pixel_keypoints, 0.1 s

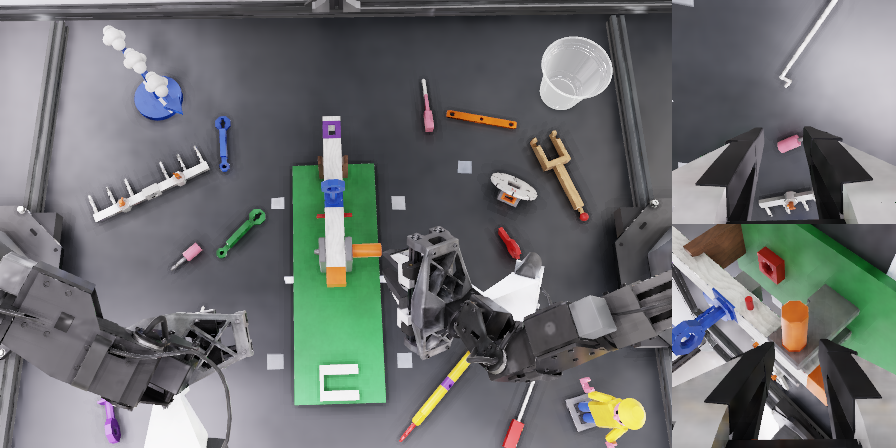R 65 52 728, -48 -41 77, 3 87 48, 24. L -163 124 661, -3 9 100, -98 19 -5, 22. Camera 800, -1 -29 -96

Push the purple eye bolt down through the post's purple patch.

R614643500553539499552588501 L310727522320701518353690519
